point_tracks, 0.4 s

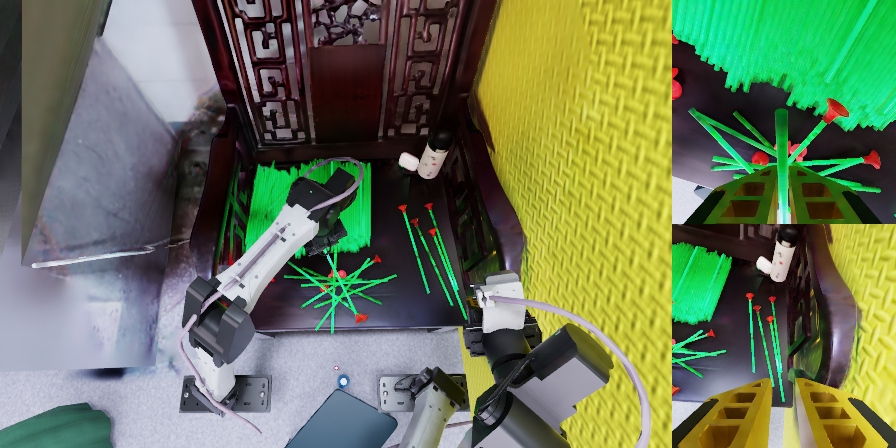R 245 124 569, 10 -49 87, 96 -18 -21, 14. L -34 44 825, -1 33 95, 90 -41 15, 4. Camera 906, -2 -36 -93
0: (511.1, 360.7, 0.464)
1: (475.2, 301.2, 0.572)
2: (497.0, 298.4, 0.565)
10: (319.6, 226.3, 0.711)
11: (326.1, 240.4, 0.827)
12: (316.9, 244.7, 0.823)

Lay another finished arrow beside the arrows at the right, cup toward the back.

0: (511.2, 360.8, 0.464)
1: (475.5, 301.2, 0.572)
2: (496.7, 298.4, 0.565)
10: (330.4, 229.8, 0.700)
11: (336.6, 243.3, 0.815)
12: (328.3, 245.3, 0.814)
